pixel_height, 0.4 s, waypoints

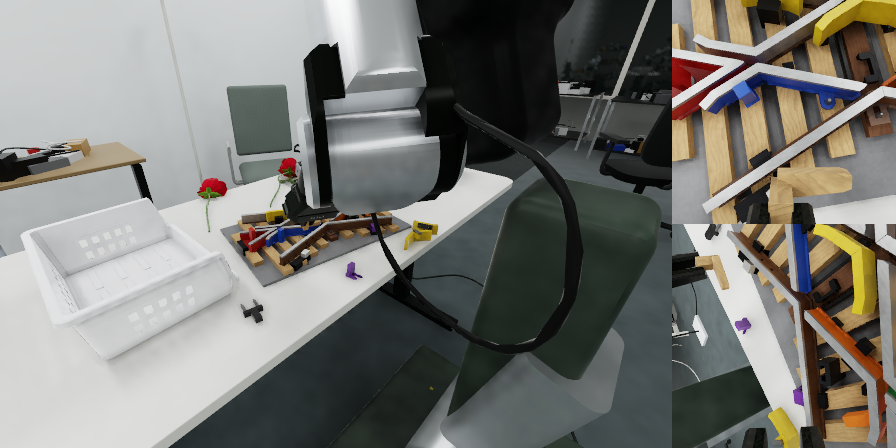R 35 283 847, -11 69 -71, -7 71 70, 19. L -65 330 623, -28 86 43, 90 8 43, 12. Camera 447, 0 48 88, 100 0 0

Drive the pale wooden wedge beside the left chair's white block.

R349168164 L301233105492471488488
